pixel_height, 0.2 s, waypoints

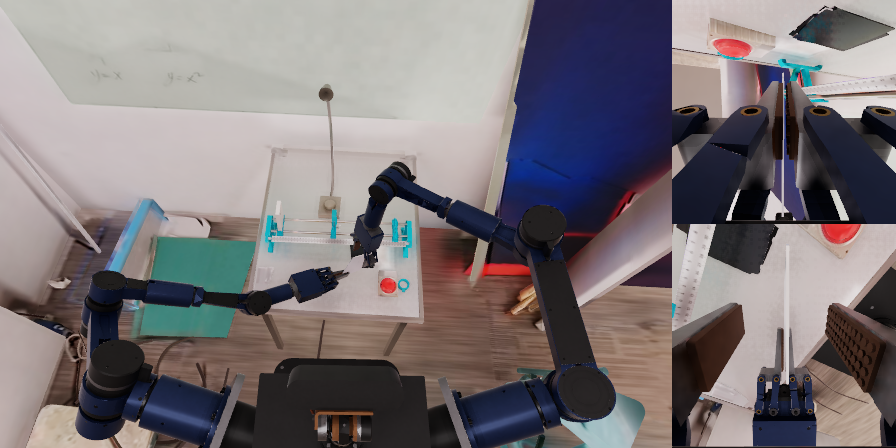R 92 1153 547, -8 100 -5, 46 0 -89, 54. L 39 1232 519, 83 36 43, -46 0 89, 2. Camera 1334, 1 87 50, 100 -1 0

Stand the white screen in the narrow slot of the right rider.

R361256181500500500476 L344274102500500500498
